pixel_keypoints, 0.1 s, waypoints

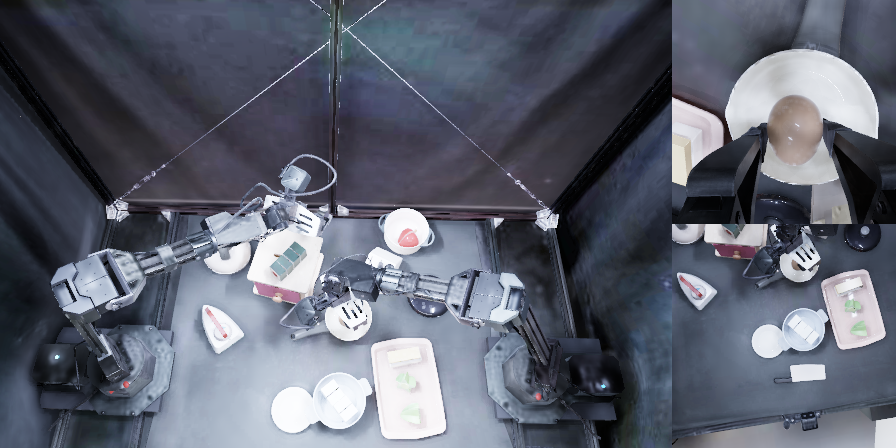R 33 224 1229, 10 58 81, -45 -70 55, 41. L -47 -29 1198, 53 -17 83, -82 -37 44, 66. Camera 1242, 2 -45 -89

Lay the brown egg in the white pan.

R510602508516642516513632498 L449494500465471501496493498
